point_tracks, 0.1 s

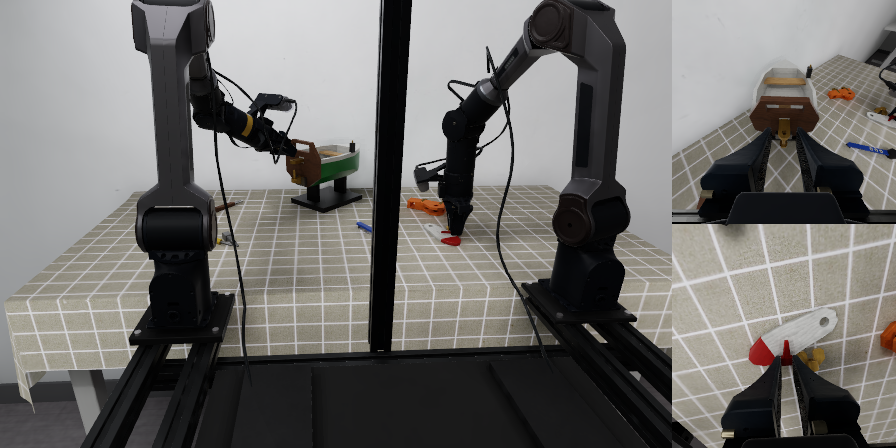R 255 6 923, 5 91 42, 8 -42 90, 13. L -115 -172 1003, 58 23 78, 74 24 -62, 29. Camera 375, 0 -93 -37
0: (458.9, 173.5, 0.873)
1: (456.3, 230.3, 0.908)
2: (453.6, 223.8, 0.938)
10: (248.4, 129.2, 0.909)
11: (293.8, 151.3, 0.987)
12: (279.5, 148.6, 1.018)

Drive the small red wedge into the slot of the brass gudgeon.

0: (465.6, 163.8, 0.866)
1: (460.1, 219.9, 0.909)
2: (458.8, 216.0, 0.927)
10: (248.5, 129.2, 0.909)
11: (293.8, 151.4, 0.987)
12: (279.5, 148.7, 1.018)
